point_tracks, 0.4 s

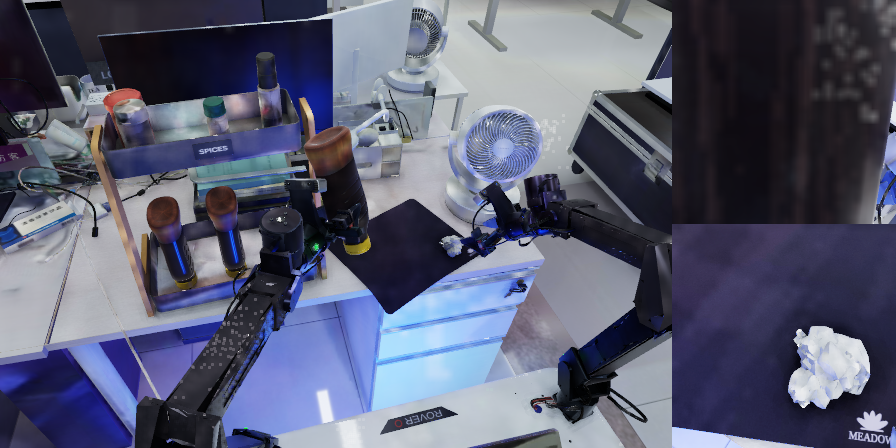R 320 20 1047, -53 14 83, 73 -43 54, 88. L 14 -28 830, 53 -54 65, 80 6 -60, 56. Camera 867, 0 -73 -69
0: (522.7, 225.3, 0.947)
1: (462.9, 243.4, 1.018)
2: (489.7, 222.7, 1.076)
10: (305.4, 246.6, 0.752)
11: (361.2, 209.1, 0.807)
12: (327.1, 207.4, 0.853)

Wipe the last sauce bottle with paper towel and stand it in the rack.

0: (521.3, 231.1, 0.964)
1: (465.5, 249.2, 1.046)
2: (495.4, 229.6, 1.095)
10: (307.1, 245.7, 0.745)
11: (354.3, 205.6, 0.808)
12: (338.1, 204.3, 0.829)
